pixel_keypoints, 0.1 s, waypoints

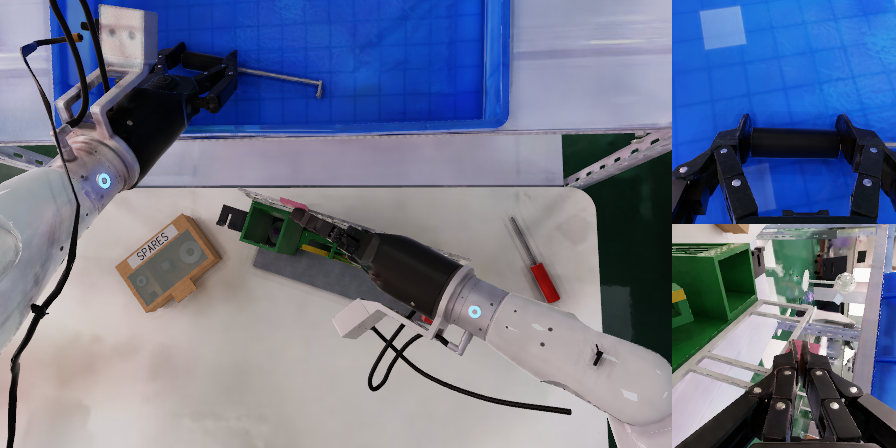R -50 -10 641, -77 -38 51, -44 -26 -86, 0. L -164 -220 590, 22 -69 70, 98 18 -13, 64. Camera 870, -11 -10 -99

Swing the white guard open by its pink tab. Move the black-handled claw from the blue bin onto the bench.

R535531495469482495462476495 L327314487387249494357242485
